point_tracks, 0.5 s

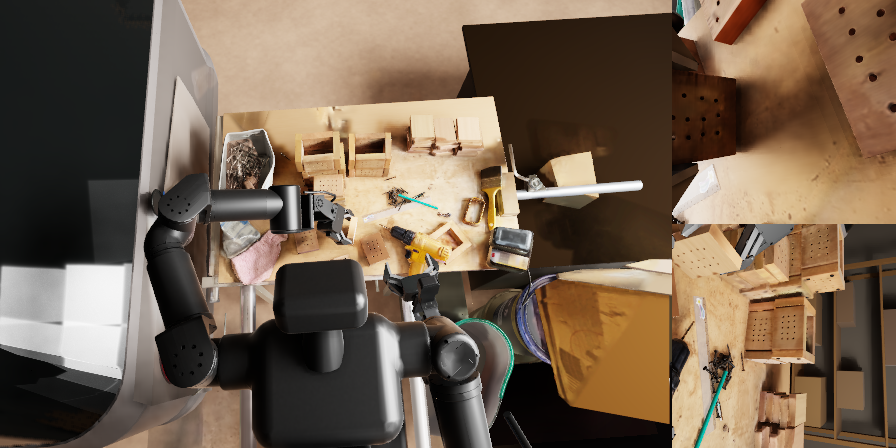R 190 88 1142, -21 -80 56, 98 -20 8, 107. L 41 20 1255, 56 35 75, 19 -94 29, 66. Camera 1258, -1 -30 -95
0: (419.1, 295.0, 1.075)
1: (382.7, 260.6, 1.137)
2: (427.0, 251.1, 1.148)
10: (326.4, 216.2, 1.165)
11: (352.0, 217.3, 1.267)
12: (346.9, 244.0, 1.242)

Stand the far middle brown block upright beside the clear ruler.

0: (417.7, 294.6, 1.075)
1: (384.4, 260.1, 1.139)
2: (422.0, 251.7, 1.148)
10: (326.5, 216.8, 1.168)
11: (352.6, 214.5, 1.274)
12: (346.2, 248.1, 1.242)
